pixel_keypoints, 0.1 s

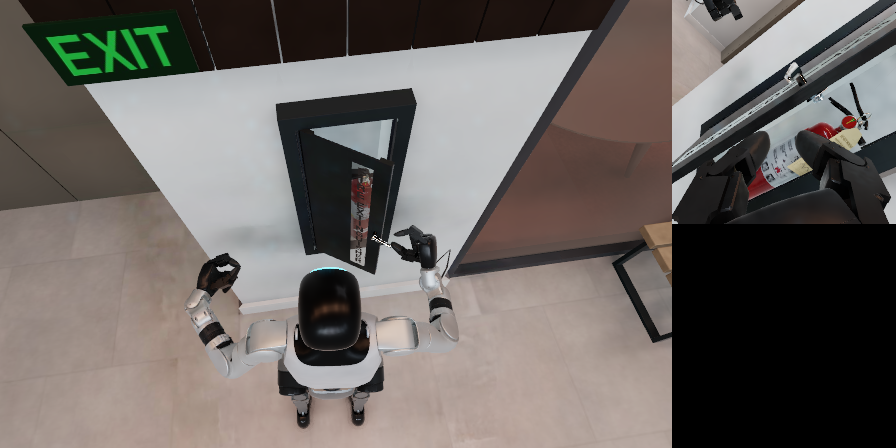R 166 41 1107, -92 -31 23, 17 -87 -47, 22, tips -12 71 132, -11 101 127, -48 46 59. L -270 122 1105, 97 -24 -10, -17 -86 49, 0, tips -1 80 121, 1 86 128, 45 45 60. Camera 1946, -2 -48 -87

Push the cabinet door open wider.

R602529507557525495560509501i500500500 Lt500500500i500500500
